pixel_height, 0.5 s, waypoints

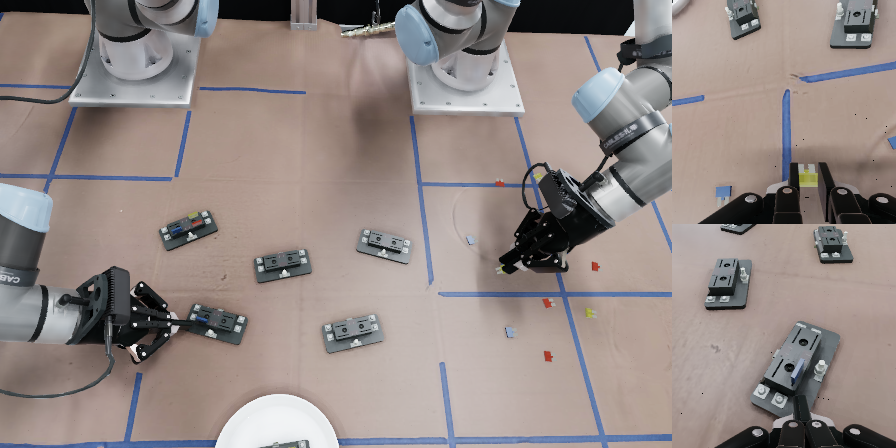R -205 778 251, 72 68 16, 22 0 -98, 0. L 343 738 359, -57 79 -22, 0 27 96, 16. Camera 798, 5 86 50, 100 -6 0

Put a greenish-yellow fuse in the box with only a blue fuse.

R183325020500500500501 L430267121475570455484
